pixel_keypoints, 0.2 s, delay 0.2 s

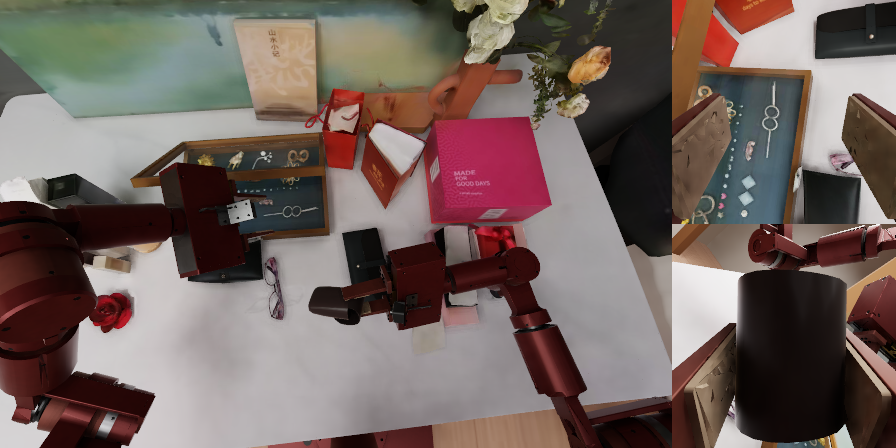R 26 124 471, -98 20 -6, -14 -82 -56, 36. L -126 -13 493, 52 -7 85, 23 97 -6, 51. Camera 683, 0 -33 -95

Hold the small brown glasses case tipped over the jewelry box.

R588592500518629493514602508 L355513579434563452434497519
